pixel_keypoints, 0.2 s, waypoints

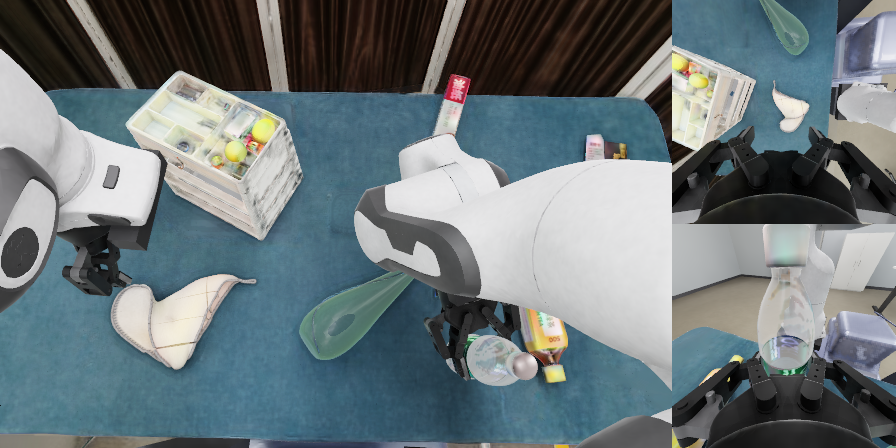R 217 199 674, 30 94 18, -93 33 -14, 59. L -247 22 557, -2 36 93, -9 93 -36, 85. Camera 855, 1 -36 -93

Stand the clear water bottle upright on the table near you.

R605626558636735519612746530
